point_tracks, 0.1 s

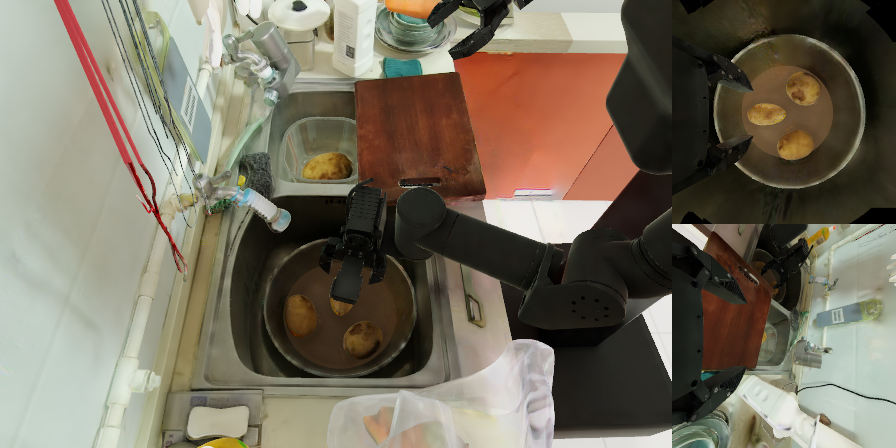R 198 -377 957, -78 52 35, -27 -79 55, 108. L 29 106 958, -7 49 87, -97 -24 5, 84. Camera 957, 0 -56 -83
0: (482.1, 4.3, 0.915)
1: (443.1, 61.8, 0.922)
2: (419.5, 26.8, 0.993)
10: (356.4, 249.2, 0.854)
11: (325.8, 268.5, 0.960)
12: (374.2, 280.6, 0.955)

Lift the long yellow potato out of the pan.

10: (353.8, 250.5, 0.858)
11: (324.4, 270.0, 0.965)
12: (372.7, 280.5, 0.960)
